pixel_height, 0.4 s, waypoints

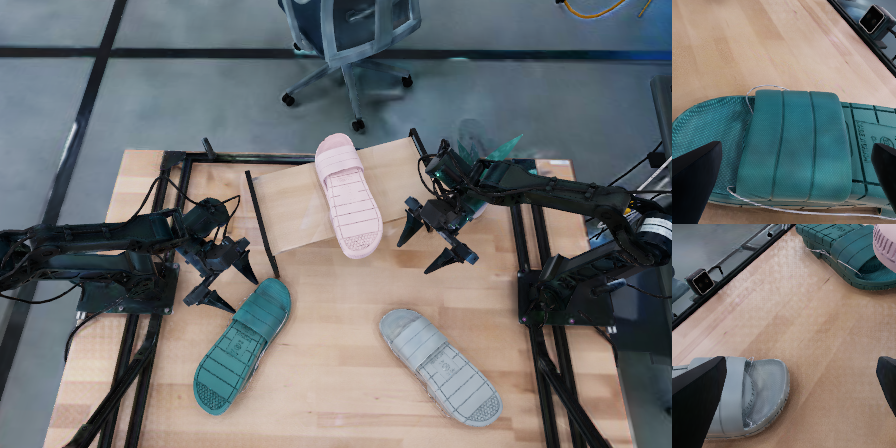R 162 854 328, -65 48 -59, -55 24 80, 79. L -205 940 272, 65 52 -55, -45 -32 -84, 80. Camera 1031, 0 91 42, 100 0 0

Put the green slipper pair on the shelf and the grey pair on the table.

R428327082486496506501 L248302085499505502500
